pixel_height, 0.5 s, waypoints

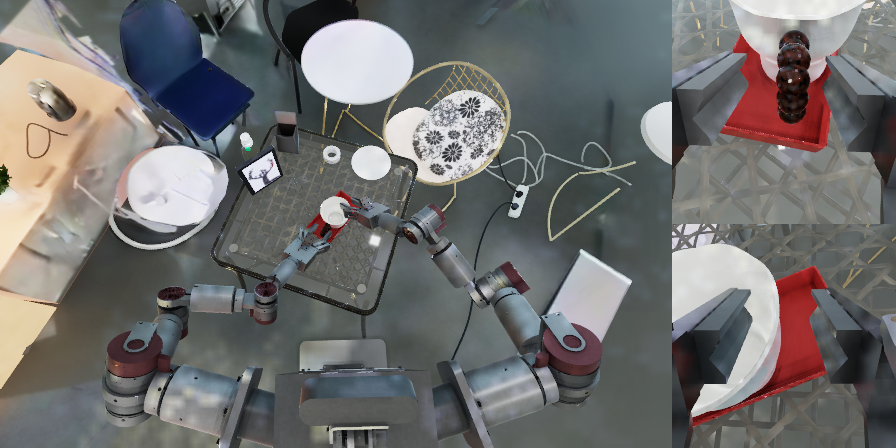R 37 1194 540, -48 67 57, 85 18 50, 34. L -55 1201 440, 40 57 71, 87 1 -50, 44. Camera 1286, -1 93 36, 100 1 0

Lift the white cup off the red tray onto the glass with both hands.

R348204083500500500499 L323231076500500500499
